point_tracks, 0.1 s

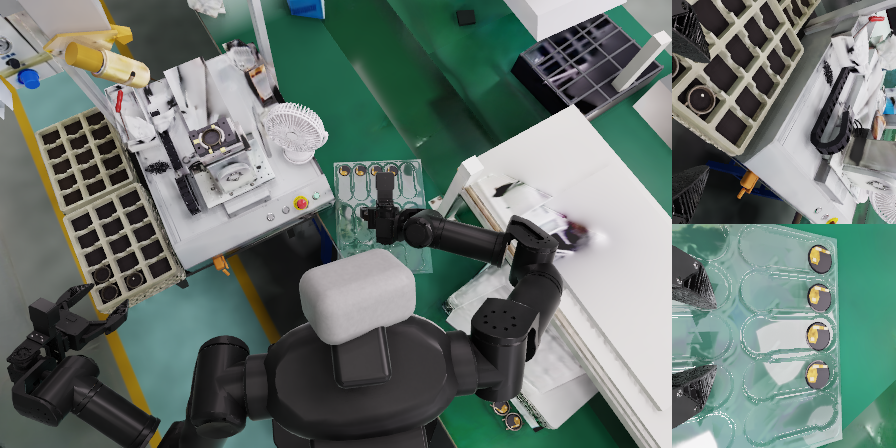R 126 -43 1441, 1 -19 98, 100 -1 -1, 54. L -539 160 1170, 33 -52 79, 92 36 -14, 92. Camera 1366, -2 -33 -95
0: (381.8, 216.4, 1.323)
1: (366.0, 209.7, 1.441)
2: (390.7, 209.4, 1.441)
10: (75.9, 324.3, 1.075)
11: (133.1, 299.3, 1.162)
12: (93.3, 281.6, 1.178)

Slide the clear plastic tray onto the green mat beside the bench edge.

0: (383.9, 230.0, 1.311)
1: (368.8, 223.0, 1.428)
2: (389.4, 221.8, 1.429)
